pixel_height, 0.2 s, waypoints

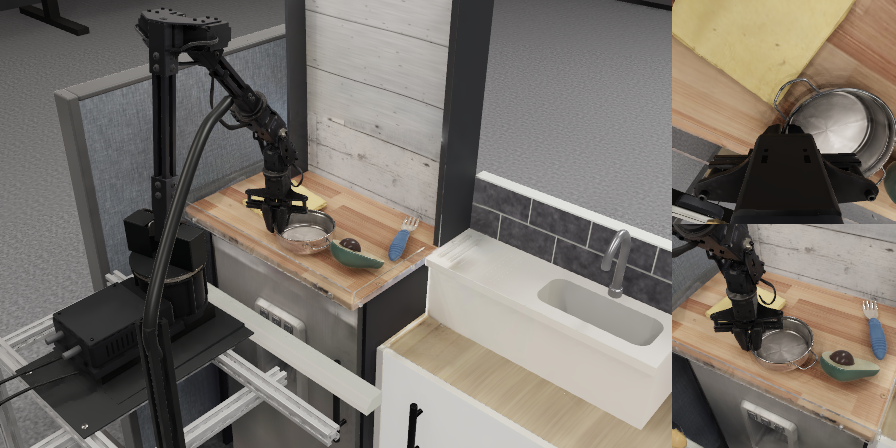R -94 632 1042, 1 100 0, 97 -1 -25, 7. Camera 657, 0 52 85, 100 0 0

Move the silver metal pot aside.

R277222028500500500493
